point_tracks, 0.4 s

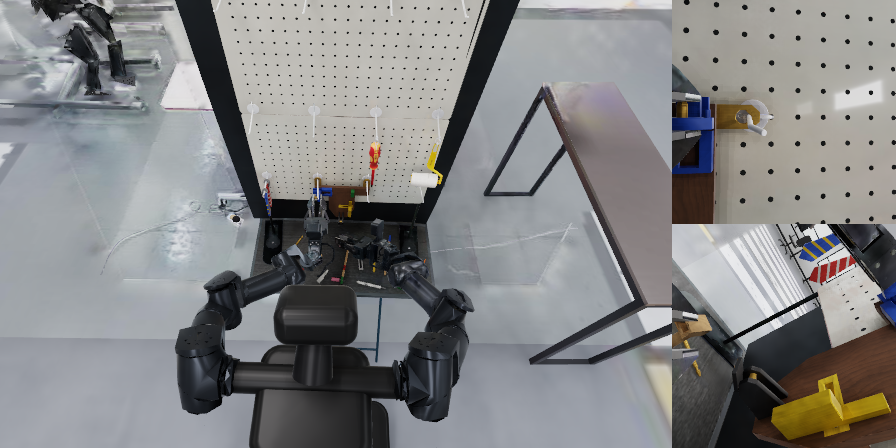R 17 60 1392, -84 -29 46, 54 -38 75, 21. L -66 -84 1290, 2 -95 32, 100 2 -1, 21. Camera 1369, 1 -55 -83
0: (368.3, 250.1, 1.336)
1: (337.6, 242.2, 1.376)
2: (343.4, 237.7, 1.407)
10: (316.0, 232.8, 1.252)
11: (323.1, 200.2, 1.289)
12: (311.4, 200.0, 1.290)

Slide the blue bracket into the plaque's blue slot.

0: (368.3, 250.2, 1.336)
1: (337.7, 242.2, 1.377)
2: (343.4, 237.7, 1.407)
10: (318.7, 232.8, 1.251)
11: (323.0, 200.2, 1.289)
12: (317.3, 200.1, 1.290)
